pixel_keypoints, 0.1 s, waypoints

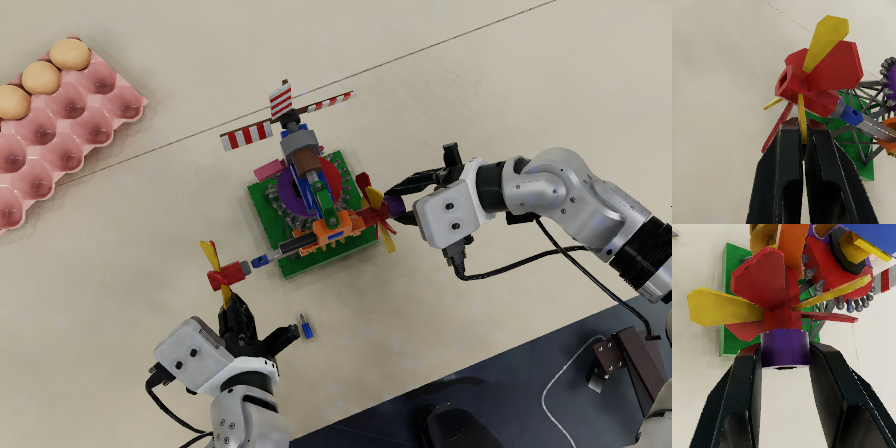R 67 -21 755, -79 13 59, -33 -91 -25, 24. L -105 82 722, -22 -67 71, 71 -61 -35, 2. Camera 829, 0 -28 -96

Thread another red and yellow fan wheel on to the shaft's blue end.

R665444500565483496559458504 L414767502404611501393625499
